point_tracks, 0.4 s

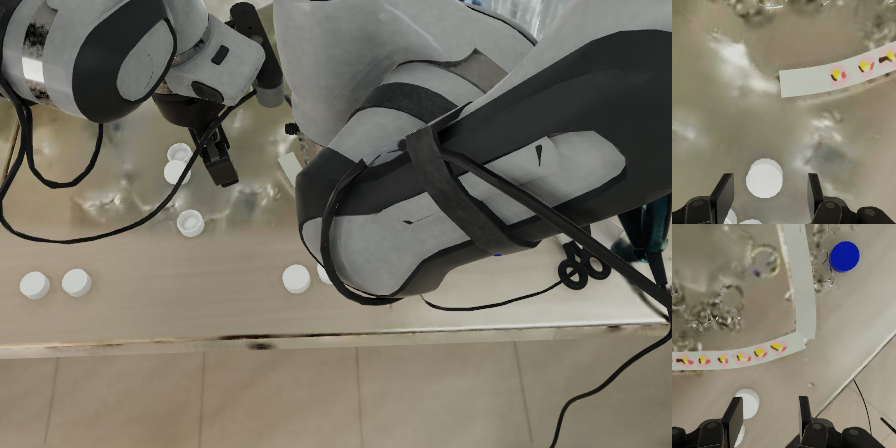R 33 16 685, 10 47 88, 65 64 -41, 45. L -138 -77 813, 10 47 88, 34 81 -47, 58. Camera 700, -10 -47 -88
0: (360.8, 177.6, 0.580)
1: (347.5, 219.8, 0.699)
2: (390.7, 261.3, 0.672)
10: (193.0, 96.9, 0.708)
11: (230.0, 185.4, 0.795)
12: (213.2, 135.7, 0.831)

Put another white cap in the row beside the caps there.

0: (360.8, 177.6, 0.580)
1: (347.4, 219.8, 0.699)
2: (390.8, 261.6, 0.672)
10: (196.1, 101.7, 0.721)
11: (230.6, 188.3, 0.809)
12: (214.3, 138.6, 0.845)
